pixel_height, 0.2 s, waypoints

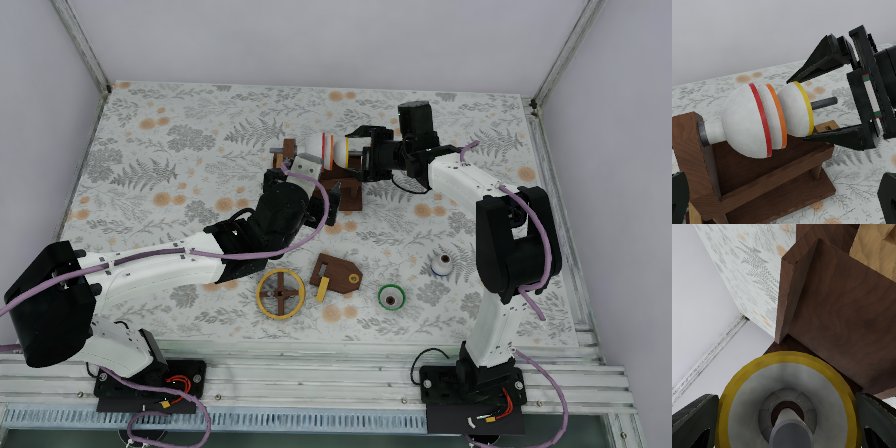R 55 808 632, -72 53 44, -1 63 -78, 65. L -19 730 508, 34 32 88, 93 0 -36, 91. Camera 956, 3 87 49, 100 -3 0

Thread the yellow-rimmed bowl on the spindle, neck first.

R345153148499501502493 L313180225500500499500
